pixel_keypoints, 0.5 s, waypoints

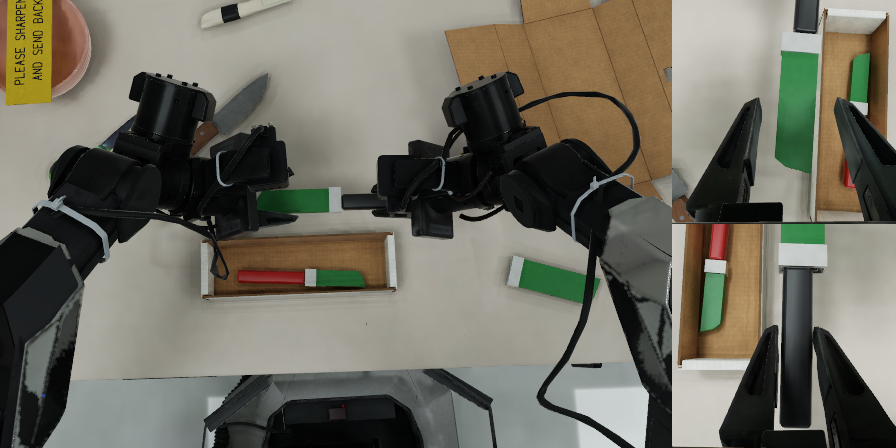R 54 -28 816, -71 12 70, -3 -99 15, 18. L -59 -32 789, 70 6 71, 11 98 -19, 45. Camera 909, 0 -19 -98

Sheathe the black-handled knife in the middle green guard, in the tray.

R587529544508546543507521538 L284424569381433574351363571
